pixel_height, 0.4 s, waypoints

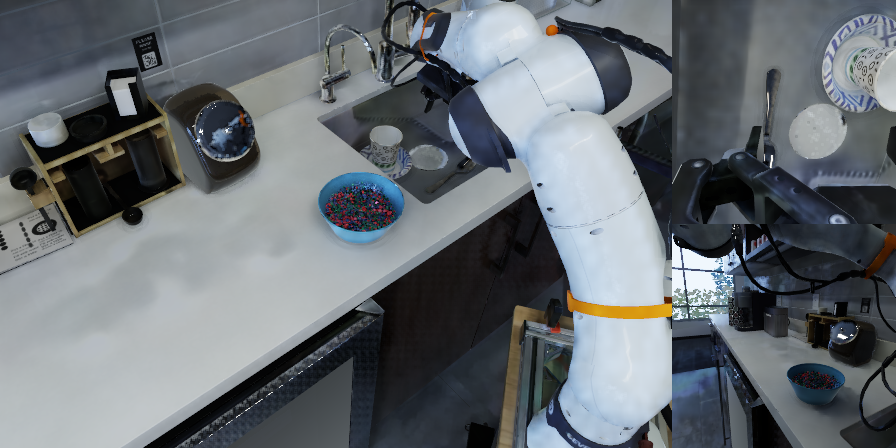R 253 796 1073, -15 98 14, -73 -20 65, 88. Camera 1022, 0 73 68, 100 0 0

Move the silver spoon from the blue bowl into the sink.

R443122227500500500499
